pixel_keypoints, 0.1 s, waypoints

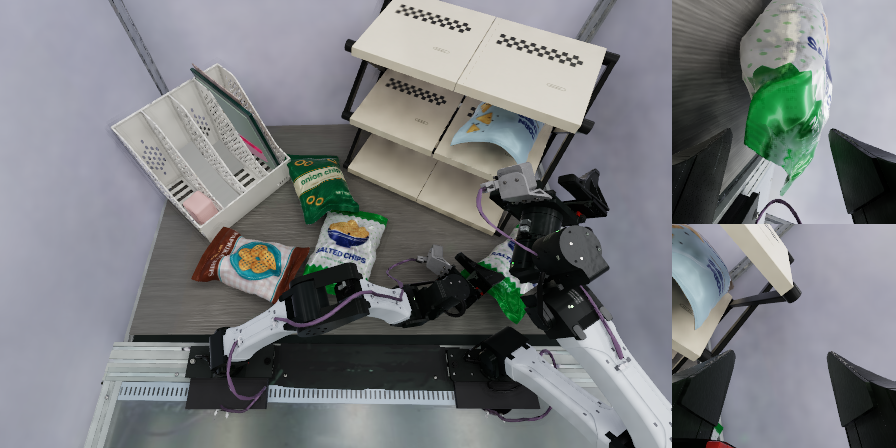R 388 -76 614, 36 -88 31, 51 -9 -85, 86. L 372 149 877, 79 -33 52, 23 -63 -75, 86. Camera 914, -2 -49 -87

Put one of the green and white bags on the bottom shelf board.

R713528499694443503762424496 L624621503665572507643603500
